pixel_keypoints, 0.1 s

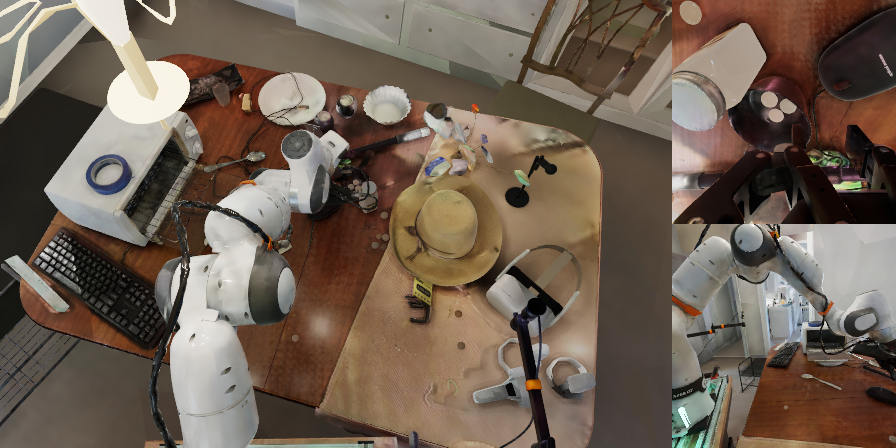R -1 -119 1351, 24 15 96, -97 7 24, 37. Camera 1251, -1 -45 -89

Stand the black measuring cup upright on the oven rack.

R487411512508427510493429510
